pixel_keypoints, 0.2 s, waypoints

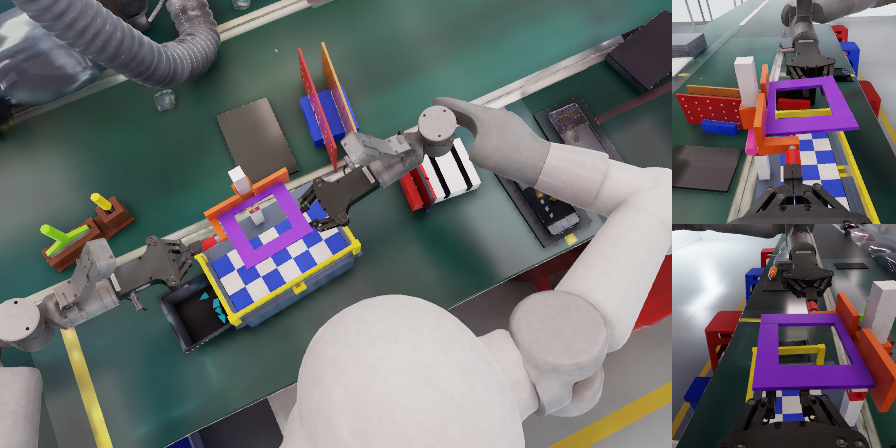R -53 -7 842, -84 55 3, -53 -81 25, 21. L -223 39 821, 82 -41 40, 53 81 -25, 0. Camera 1037, 0 -29 -96

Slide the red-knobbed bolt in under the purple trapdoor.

R529434500475511499461476500 L290585502367543502361527502
